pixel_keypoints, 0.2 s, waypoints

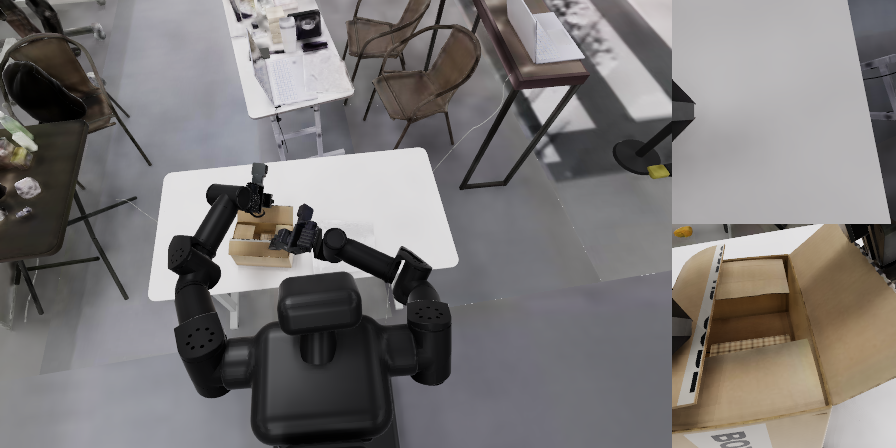R -227 76 1264, -67 19 72, 71 47 53, 0. L -266 -86 1375, 8 1 100, 99 11 -8, 0. Camera 1286, -2 -47 -88

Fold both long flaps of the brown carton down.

R457523519437529518441533518 L422465492434469493429468493
